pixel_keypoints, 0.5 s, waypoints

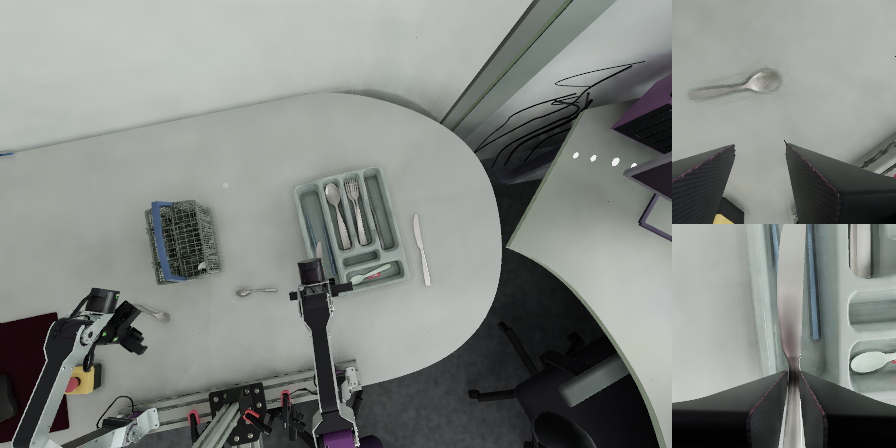R -33 173 979, 6 -1 100, 98 -18 -6, 9. L -549 286 928, -6 28 96, 84 53 -11, 34. Camera 1094, 0 -10 -99

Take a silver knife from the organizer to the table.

R444677503449655502455653503 L261658488303661489281659487
